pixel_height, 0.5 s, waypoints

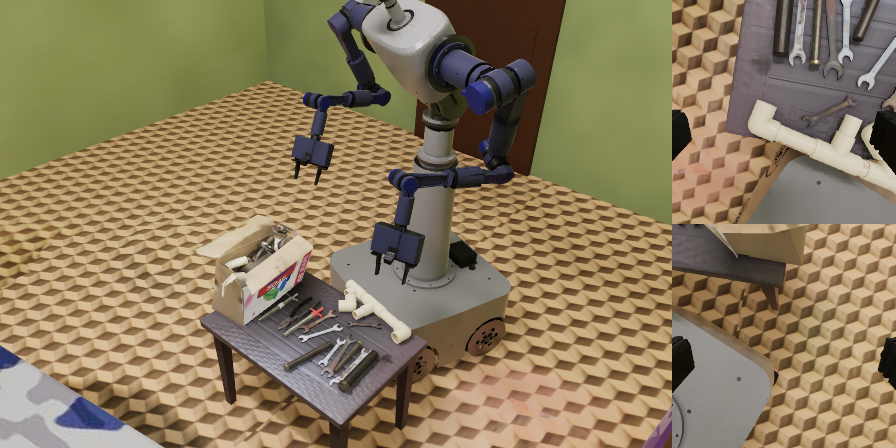R -111 1118 1932, -23 89 -39, -85 0 53, 82. L 164 1149 1405, -17 94 -29, -85 1 52, 82. Base. Head 0 75. Camera 1408, 0 56 83, 100 0 0

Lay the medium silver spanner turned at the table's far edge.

L390275259500500500500 B525504484 E500499
